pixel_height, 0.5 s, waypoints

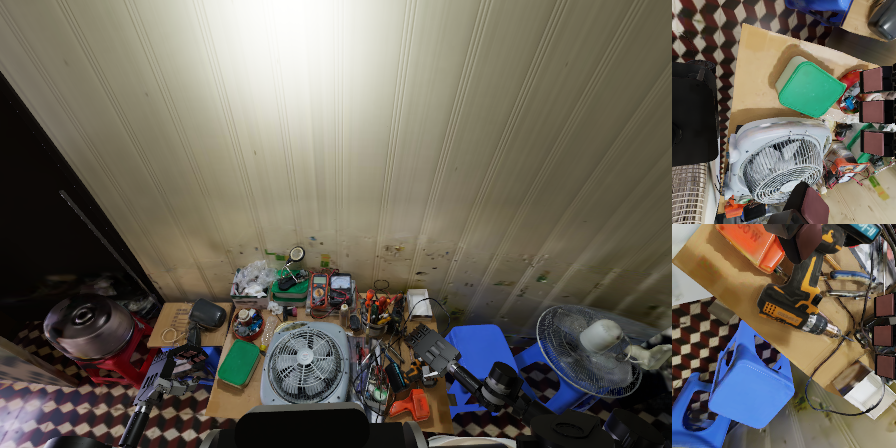R 337 1322 492, -69 73 -3, 29 31 91, 95, tips -32 87 166, 15 189 210, 11 215 187, 12 234 156. L -503 1216 417, 86 -15 49, 26 -69 -67, 84, tips -26 -97 159, -2 -183 189, -7 -206 164, -9 -223 134. Camera 1521, -1 73 69, 100 1 0

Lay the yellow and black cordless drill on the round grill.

R418376085493483499500t499500499i501500500m500500500r500500500 L197375305500500500499t500500500i500500500m500500500
